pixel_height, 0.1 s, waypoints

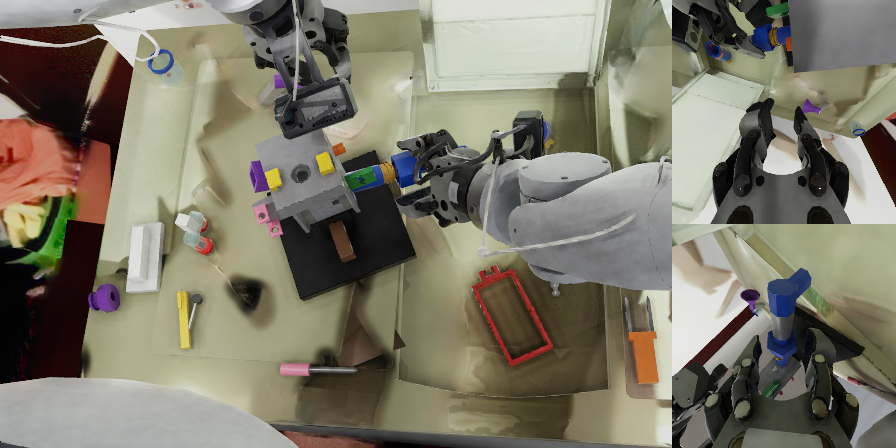R -95 777 347, -63 58 52, 3 68 -73, 58. L -166 650 408, 16 99 0, -97 16 -18, 24. Camera 847, -21 92 34, 97 23 0

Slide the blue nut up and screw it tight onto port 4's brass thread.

R408168069500500500501 L324073198500500500501
